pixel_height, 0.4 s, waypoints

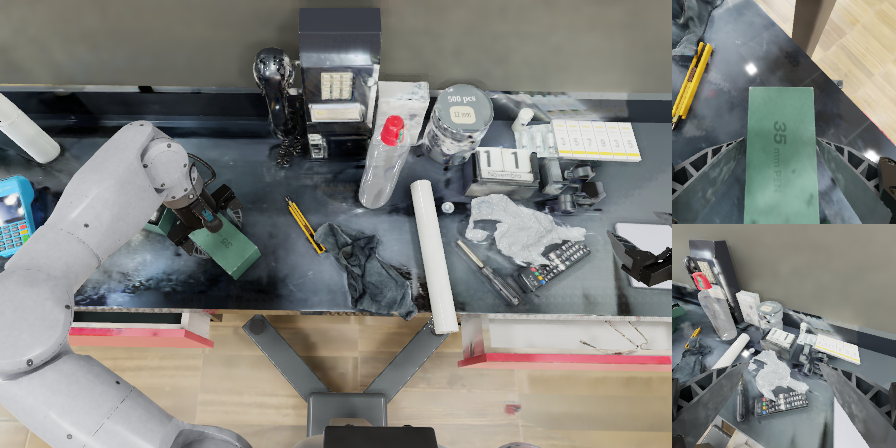R 453 635 238, -29 55 78, 93 -1 36, 82. L -230 853 293, 25 94 -22, -67 0 -75, 83. Camera 899, 0 94 35, 100 0 0

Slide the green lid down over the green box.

L223240034500500500500
